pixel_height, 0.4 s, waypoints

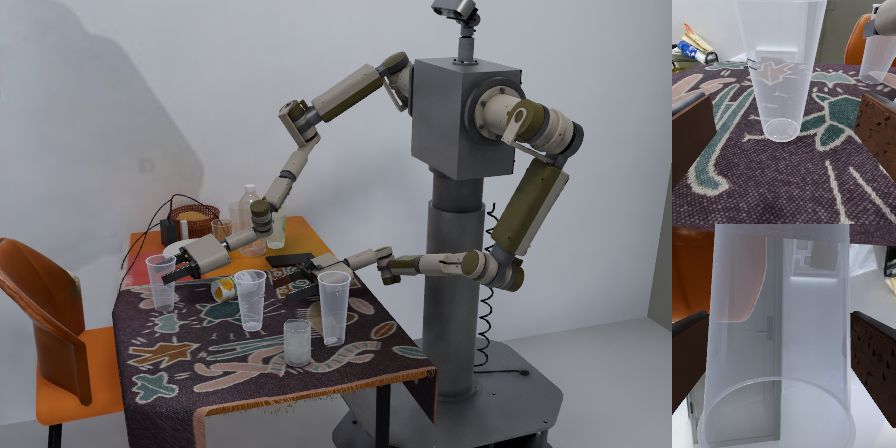R -458 807 1833, -87 25 -43, 45 1 -89, 72. L -133 828 1773, -88 17 -45, -46 0 89, 84. Camera 912, 0 34 94, 100 0 0

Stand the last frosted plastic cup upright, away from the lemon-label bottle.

R163273104499499500512 L284290084499500500500
